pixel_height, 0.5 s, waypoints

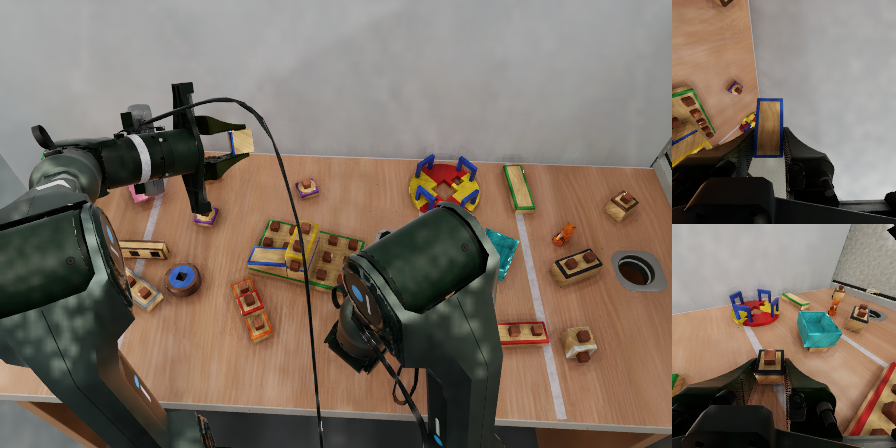R 137 687 408, 48 49 73, 84 -2 -54, 31. L -139 535 523, 68 41 61, -8 -78 62, 31. Camera 712, 0 81 58, 100 0 0

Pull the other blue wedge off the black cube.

R423269022500498502469 L236142177500500500469
